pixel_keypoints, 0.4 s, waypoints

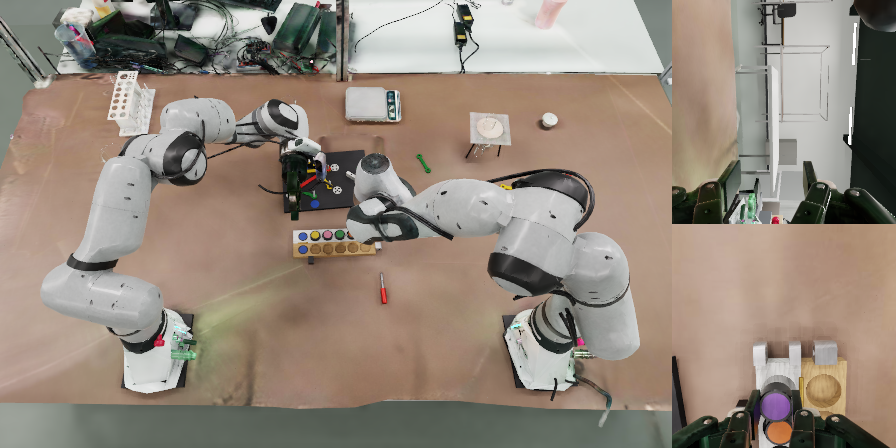R 88 16 1382, 0 45 89, 5 89 -45, 29. L -118 -31 1268, 3 89 -45, 0 -45 -89, 55. Camera 1286, 0 -45 -89

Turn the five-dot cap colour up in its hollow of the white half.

R531483507528506501529515511 L459429499457472496459493502
